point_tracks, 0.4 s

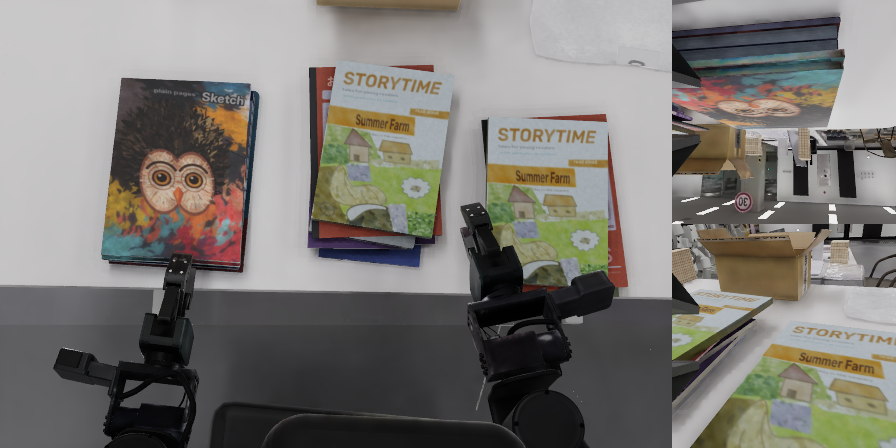R 181 0 1080, -18 -72 67, 11 66 74, 36. L -204 61 1088, 12 -89 45, 5 -44 -90, 36. Camera 1152, 0 -22 -98
0: (501.1, 294.4, 1.000)
1: (473.0, 209.4, 1.059)
2: (472.4, 237.4, 1.101)
10: (163.8, 356.5, 1.034)
11: (180.1, 261.5, 1.063)
12: (185.2, 277.9, 1.113)

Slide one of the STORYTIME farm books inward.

0: (491.6, 291.6, 1.003)
1: (466.7, 206.3, 1.063)
2: (465.8, 234.8, 1.105)
10: (193.4, 331.5, 1.022)
11: (218.2, 238.8, 1.057)
12: (220.3, 258.8, 1.106)
